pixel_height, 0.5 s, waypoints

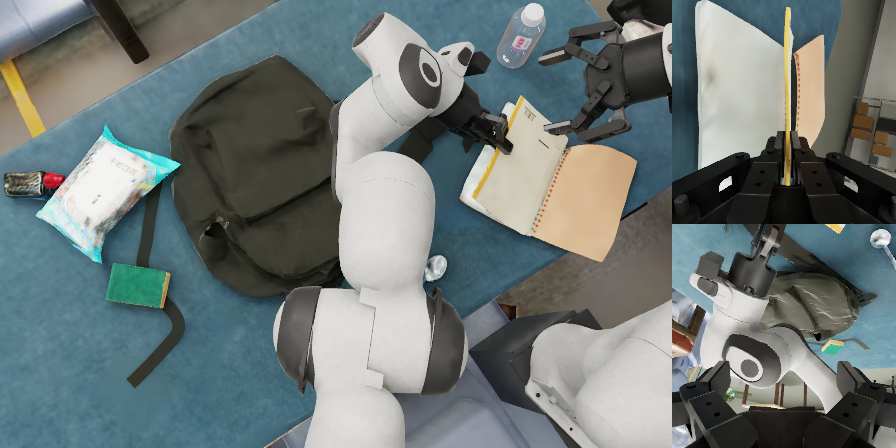R 281 812 329, -72 69 2, 4 7 -100, 85. L 289 1087 347, 74 56 -37, 51 -83 -24, 5. Camera 1181, 0 98 19, 100 0 0

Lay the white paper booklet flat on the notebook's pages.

R548094367500499498500 L501142092502501500495
